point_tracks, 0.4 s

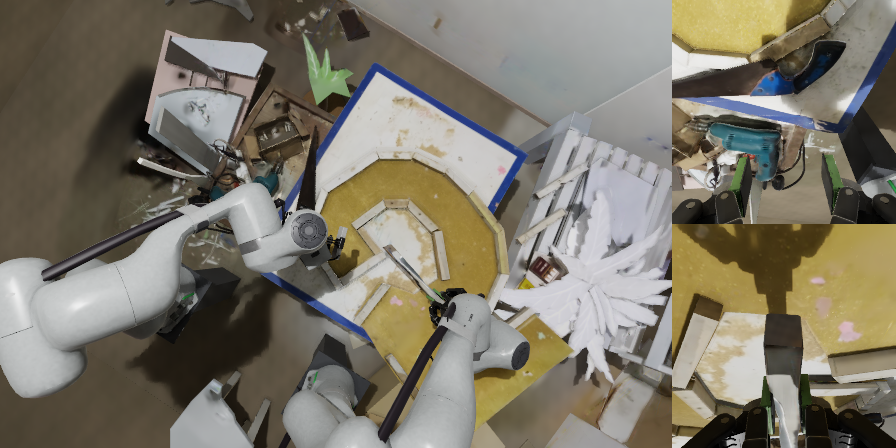R 301 222 1161, -33 -21 92, -73 68 -11, 22. L -109 25 1048, -16 4 99, -23 97 -7, 62. Camera 1359, 0 -8 -100
0: (458.7, 313.1, 1.051)
1: (438.8, 291.7, 1.164)
2: (429.3, 301.2, 1.159)
10: (299.7, 232.3, 0.930)
11: (293.2, 247.3, 1.045)
12: (300.3, 218.7, 1.051)

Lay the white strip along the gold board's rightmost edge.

0: (474.0, 332.6, 1.049)
1: (453.8, 309.9, 1.162)
2: (448.2, 313.2, 1.160)
10: (296.6, 230.9, 0.928)
11: (290.0, 246.1, 1.043)
12: (297.0, 217.3, 1.050)
